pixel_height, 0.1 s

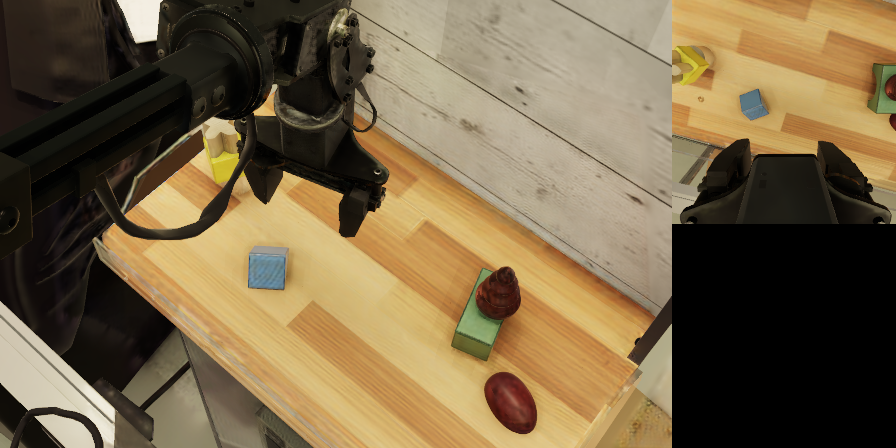R -18 453 309, -1 100 0, 91 1 -42, 52. Camera 587, 0 84 54, 100 0 0

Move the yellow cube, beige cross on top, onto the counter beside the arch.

R280167134500481500500
